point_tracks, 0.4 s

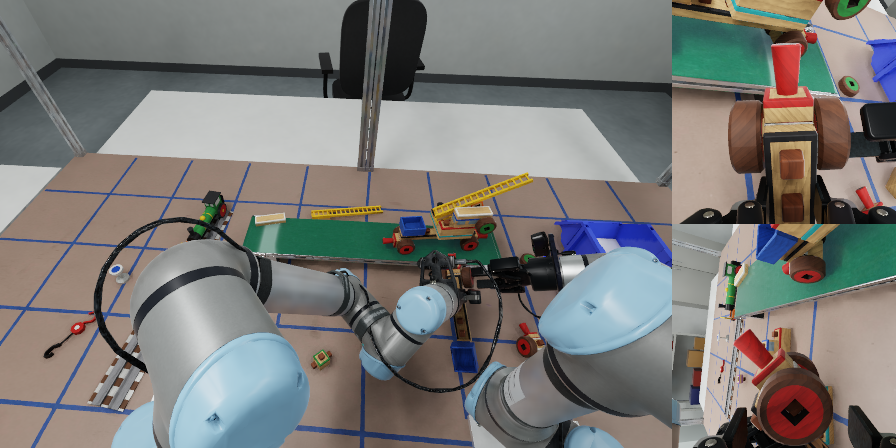R 341 132 843, -87 14 48, 47 54 70, 68. L 291 169 843, 51 8 86, 86 -10 -50, 32. Camera 897, 1 -67 -74
0: (533.0, 274.6, 0.786)
1: (473.2, 270.2, 0.813)
2: (480.0, 285.8, 0.874)
10: (444.2, 298.9, 0.740)
11: (467.3, 293.8, 0.830)
12: (445.2, 293.8, 0.856)

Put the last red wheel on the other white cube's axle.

0: (539.2, 274.0, 0.781)
1: (478.8, 269.5, 0.808)
2: (485.3, 285.1, 0.869)
10: (444.2, 298.9, 0.740)
11: (460.3, 293.8, 0.838)
12: (451.8, 293.8, 0.848)
